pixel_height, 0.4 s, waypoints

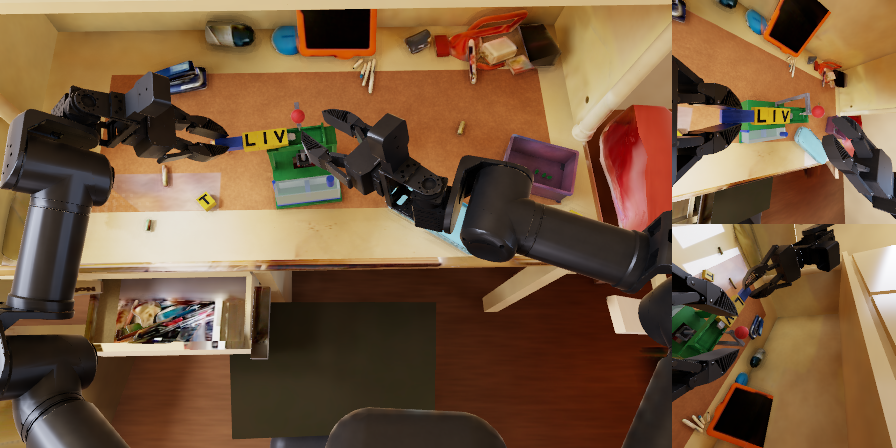R -30 729 419, -72 26 65, 67 0 74, 45. L -205 791 426, 71 69 17, 13 11 -99, 20. Camera 974, 0 94 33, 100 0 0

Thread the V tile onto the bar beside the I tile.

R317128245500500500501 L221142180490500500480
